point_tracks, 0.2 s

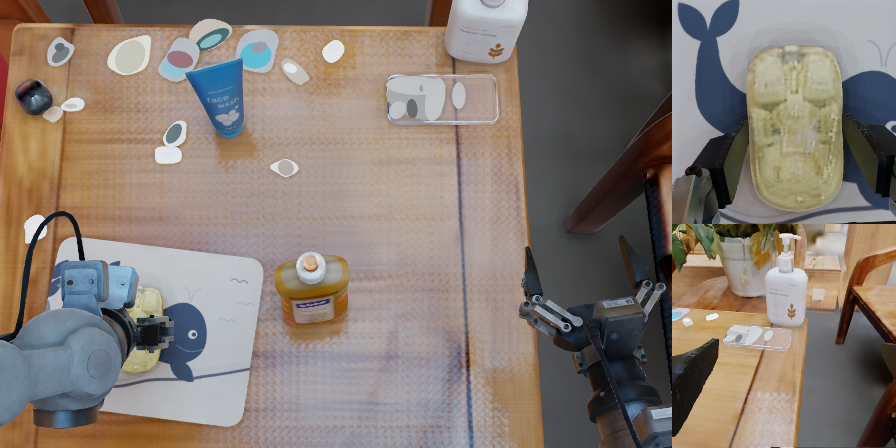R 251 19 984, -13 -84 52, 99 -12 4, 100. L -245 127 1148, 0 4 100, 100 0 0, 59. Camera 1150, 0 -29 -96
0: (605.2, 345.0, 0.922)
1: (517.3, 248.9, 0.982)
2: (629.0, 234.6, 0.987)
10: (113.8, 335.3, 1.028)
11: (169.3, 327.3, 1.148)
12: (105.3, 327.0, 1.148)

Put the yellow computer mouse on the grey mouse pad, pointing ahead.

10: (114.0, 333.7, 1.029)
11: (155.9, 325.5, 1.149)
12: (118.5, 325.3, 1.149)
